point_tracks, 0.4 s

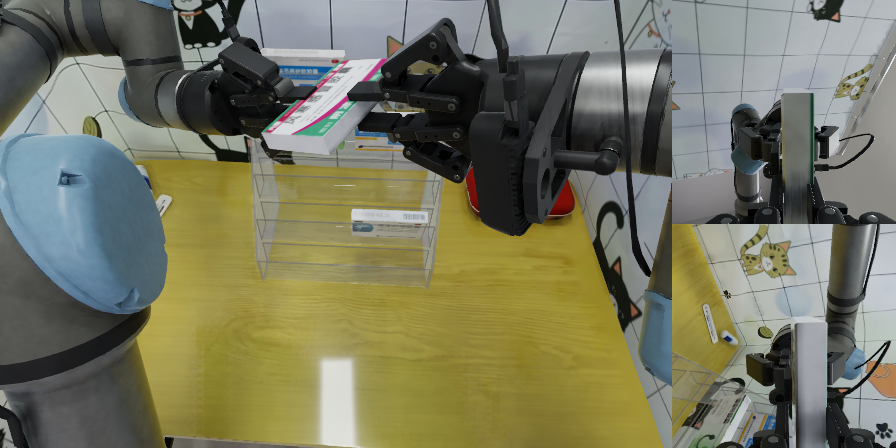R 30 -106 404, -79 -17 59, -31 -72 -62, 27. L -29 -120 452, 79 17 -59, -31 -72 -62, 18. Camera 747, -2 -62 -79
0: (502.6, 109.9, 0.333)
1: (375.4, 129.0, 0.419)
2: (361.8, 83.3, 0.390)
10: (230.4, 103.7, 0.523)
11: (300.5, 87.9, 0.440)
12: (313.6, 120.8, 0.463)

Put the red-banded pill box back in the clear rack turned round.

0: (572.8, 110.2, 0.312)
1: (433.9, 141.7, 0.408)
2: (418.1, 95.0, 0.383)
10: (237.2, 84.7, 0.524)
11: (309.7, 93.3, 0.449)
12: (319.9, 121.0, 0.477)
